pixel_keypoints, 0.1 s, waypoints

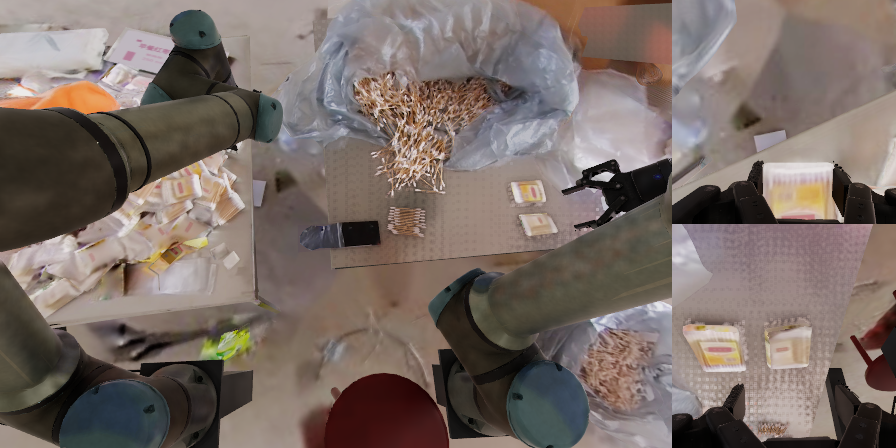R 501 -31 745, -66 31 68, 8 93 -35, 76. L -244 -215 873, -2 35 93, -33 88 -34, 56. Camera 762, 2 -35 -94

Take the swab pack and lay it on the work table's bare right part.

R776428482702434484714492487 L407314418413375437422358421
